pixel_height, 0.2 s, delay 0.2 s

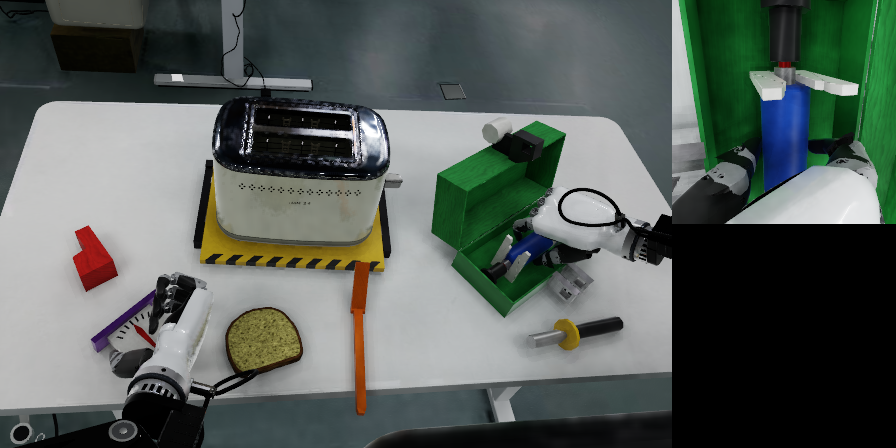R 387 664 522, -18 97 17, -60 -25 76, 34, tips 23 127 185, 26 179 204, 3 129 154, -17 138 147, -37 148 142. L -164 621 340, -68 51 52, 61 1 79, 82, tips -39 81 194, -42 193 201, -4 124 152, 14 136 145, 32 148 139. Camera 690, 9 77 63, 99 -12 0

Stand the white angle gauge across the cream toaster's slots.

R529249025500500500506t500500500 L131321034500500500504t500500500i500500500
